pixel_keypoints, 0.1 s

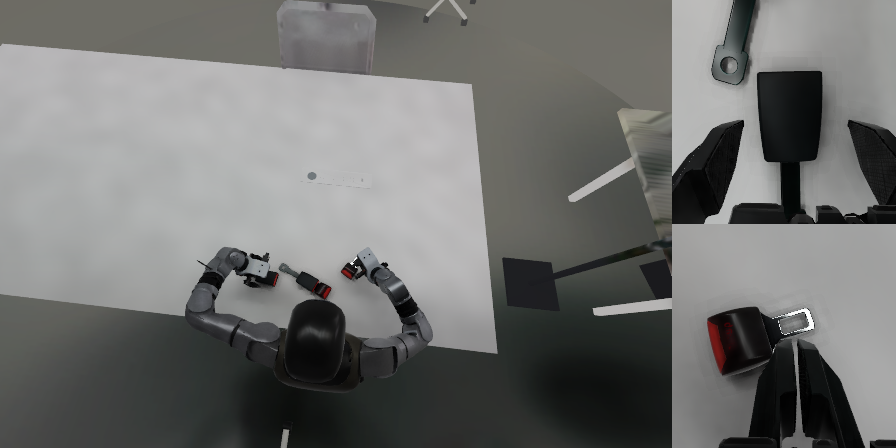R 91 145 1039, -37 -19 91, 82 -52 23, 2. L -254 183 1016, 40 48 79, -27 88 -40, 70. Camera 1066, 1 -38 -93

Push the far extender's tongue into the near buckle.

R544575498526558500529555498 L403557496420595497430555500
